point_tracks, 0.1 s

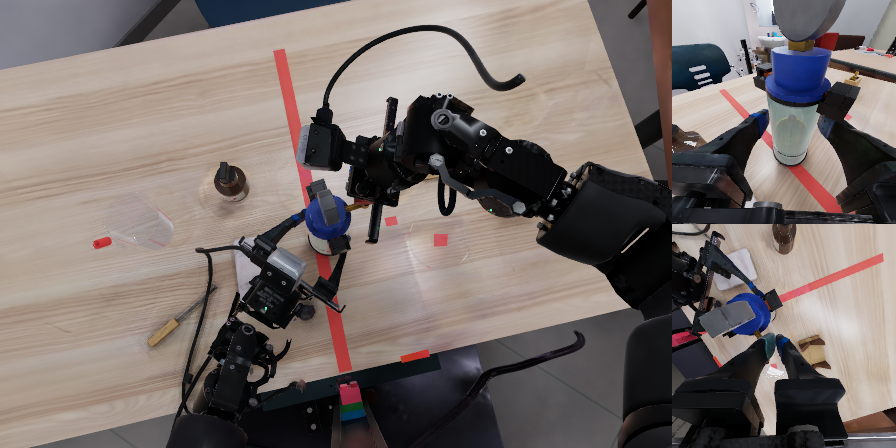R 22 -50 639, -34 14 93, 15 -97 20, 0. L -14 4 703, 55 -80 25, 83 54 -11, 60. Camera 779, 1 -21 -98
0: (396.8, 159.6, 0.527)
1: (352.6, 191.9, 0.637)
2: (355.0, 176.7, 0.641)
10: (275.2, 299.2, 0.673)
11: (350.3, 242.6, 0.699)
12: (302.1, 210.9, 0.707)

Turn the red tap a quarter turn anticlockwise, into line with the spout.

0: (398.3, 149.7, 0.514)
1: (353.4, 185.5, 0.624)
2: (355.6, 170.0, 0.628)
10: (275.1, 299.0, 0.673)
11: (337.7, 234.2, 0.701)
12: (314.3, 218.9, 0.705)
